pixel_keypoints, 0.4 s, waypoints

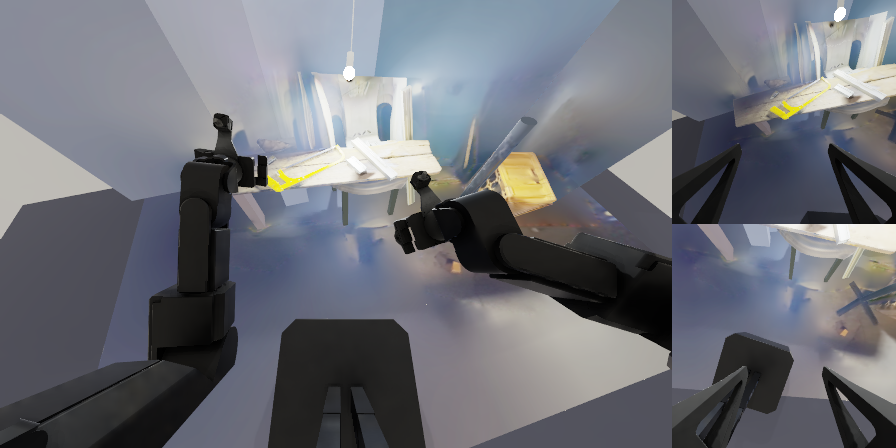R 180 18 453, -9 19 98, 95 -29 14, 87. L -234 -152 503, -7 -44 89, 99 8 12, 99. Base. Camera 794, -2 -50 -87

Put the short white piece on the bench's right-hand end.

R613496500557524499600501501 L387426500431414499385406501 B519495507
